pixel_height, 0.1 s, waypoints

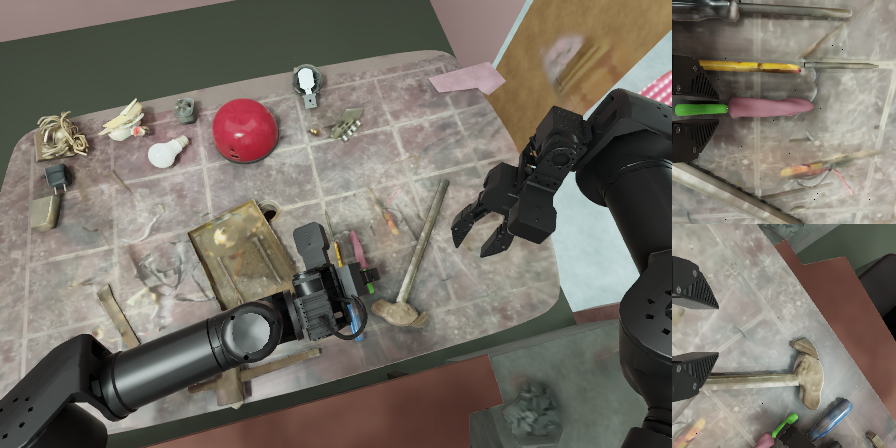R 254 655 197, -13 95 -30, -92 0 39, 42. L 56 746 152, 33 91 26, 89 -39 22, 19. Camera 774, 0 94 34, 100 0 0

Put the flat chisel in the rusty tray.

R472245119500500500501 L360281048500500500503
